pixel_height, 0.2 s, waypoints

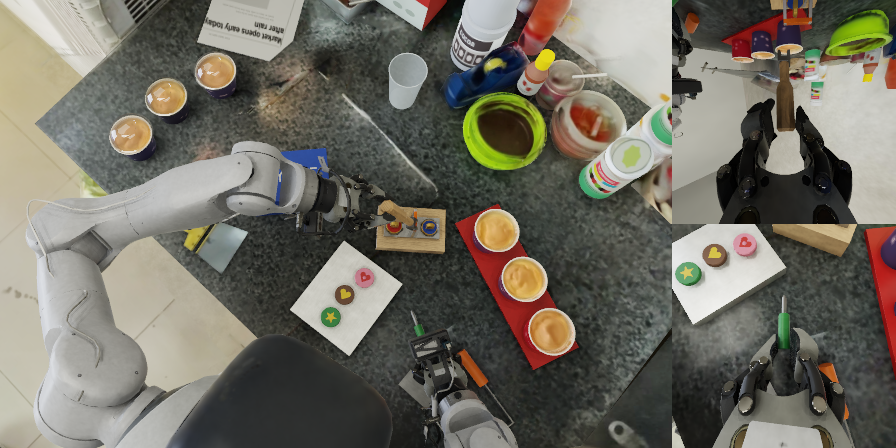R 174 1136 65, -24 66 72, 95 -1 32, 16. L 88 955 285, 88 47 -7, 7 1 100, 26. Camera 1174, 0 97 26, 100 0 0

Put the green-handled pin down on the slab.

R424347024499500500484 L381211215540521496474
